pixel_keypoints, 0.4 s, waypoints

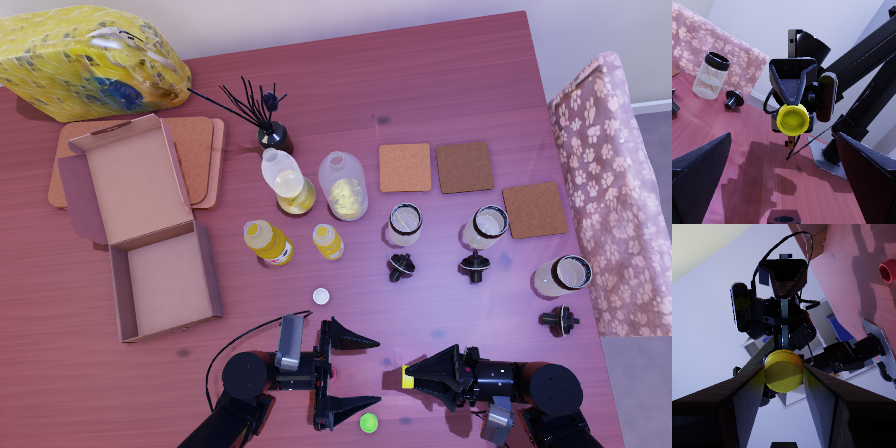R 113 226 639, -99 -1 12, 8 71 70, 31. L 56 222 649, 99 -4 -11, -5 71 -70, 85. Camera 851, -12 -25 -96

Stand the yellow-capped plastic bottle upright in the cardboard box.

R687760423599715499598730457 L429720505512726541490632529
